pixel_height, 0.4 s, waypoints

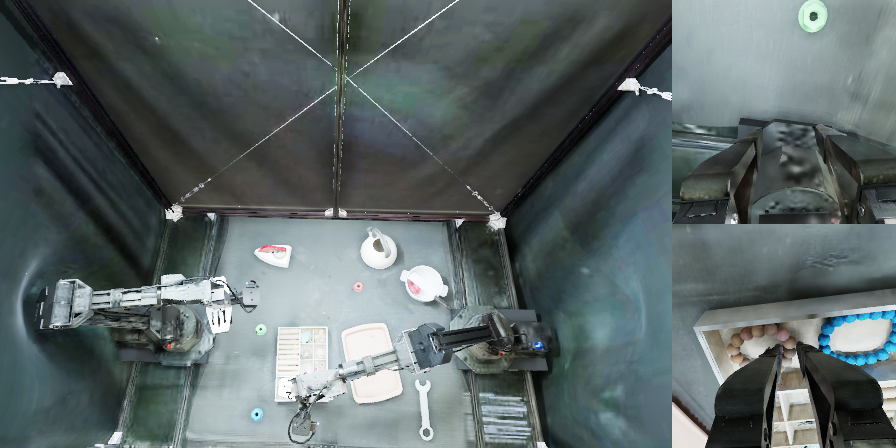R -56 1232 67, 0 100 1, -100 0 9, 10. L -300 1120 262, 0 100 0, 20 0 -98, 40. Camera 1251, 2 90 44, 100 -2 0

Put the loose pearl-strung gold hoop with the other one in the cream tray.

R308388044500499500513 L225313131500500500501
